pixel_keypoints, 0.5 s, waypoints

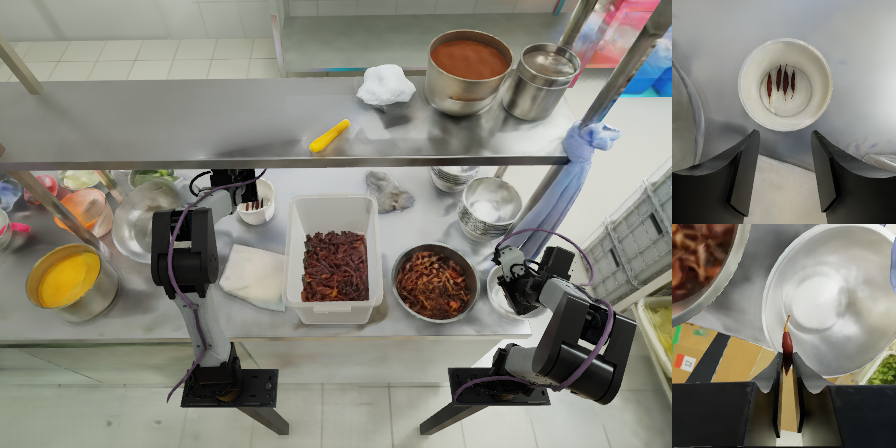R 450 199 1015, -5 11 99, 90 -43 10, 9. L -263 -92 1126, -3 -29 96, 100 -6 1, 50. Camera 1087, -2 -54 -84

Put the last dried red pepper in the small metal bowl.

R717616503683607503689599503 L399466500420451500396453500
